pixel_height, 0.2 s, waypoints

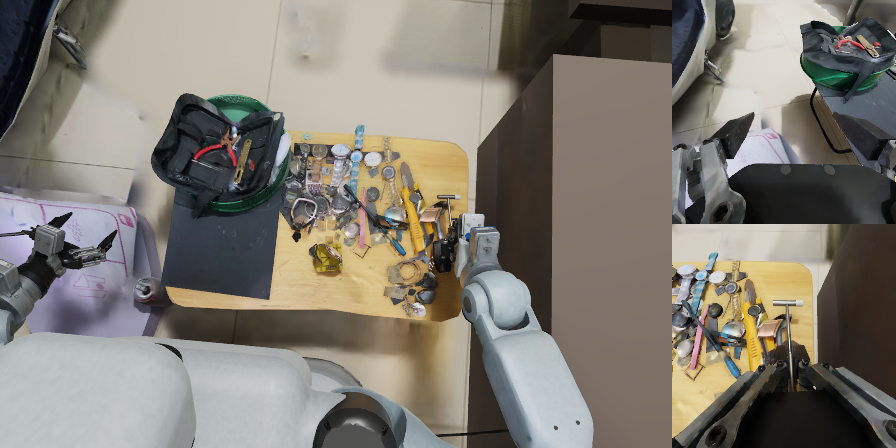R 248 1055 194, -2 84 55, 100 1 3, 6. L -492 1012 199, 29 61 74, 93 -1 -36, 101. Camera 1120, 0 98 19, 100 0 0

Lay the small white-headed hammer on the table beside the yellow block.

R453226077502500500494
